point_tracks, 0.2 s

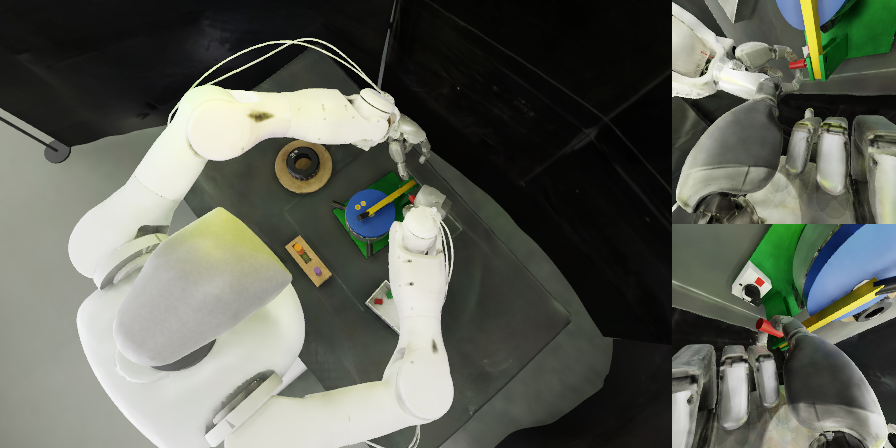R 222 -57 1041, -4 6 100, -82 56 -6, 13, tips -46 -85 195, -43 -105 195, -27 -77 97, -7 -79 92, 11 -87 82. L 191 -146 961, 14 66 74, 62 -64 45, 62, tips -56 58 198, -56 133 198, -27 78 99, -5 80 94, 13 85 84. Camera 1119, -2 -24 -97
0: (428.2, 197.6, 0.921)
1: (421.0, 200.0, 1.042)
2: (411.2, 206.7, 1.040)
3: (-0.046, -0.085, 0.195)
4: (-0.043, -0.105, 0.195)
5: (-0.027, -0.077, 0.097)
6: (-0.007, -0.079, 0.092)
7: (0.011, -0.087, 0.082)
10: (410.4, 127.0, 0.873)
11: (418.7, 157.9, 0.980)
12: (401.7, 176.2, 0.942)
13: (-0.056, 0.058, 0.198)
14: (-0.056, 0.133, 0.198)
15: (-0.027, 0.078, 0.099)
16: (-0.005, 0.080, 0.094)
17: (0.013, 0.085, 0.084)

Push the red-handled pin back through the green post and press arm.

0: (427.1, 196.7, 0.922)
1: (417.9, 200.4, 1.042)
2: (412.1, 204.4, 1.041)
10: (410.4, 127.0, 0.873)
11: (418.9, 157.7, 0.980)
12: (401.5, 176.4, 0.942)
13: (-0.055, 0.059, 0.198)
14: (-0.056, 0.132, 0.198)
16: (-0.005, 0.079, 0.094)
